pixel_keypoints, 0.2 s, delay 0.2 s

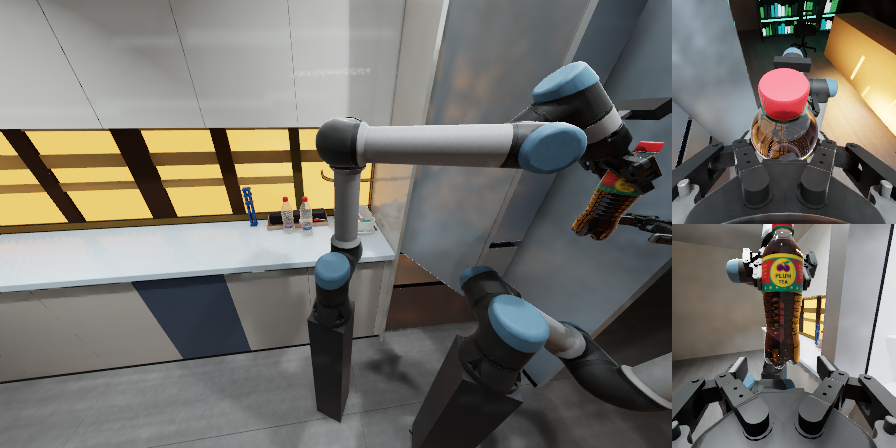R 722 10 480, -98 -11 19, 22 -47 85, 85. L 648 -93 444, 75 62 22, -14 48 -87, 61. Camera 666, 0 -87 -49

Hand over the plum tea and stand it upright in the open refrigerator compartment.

R840483475797490482757465473 L762382500797443541777434463
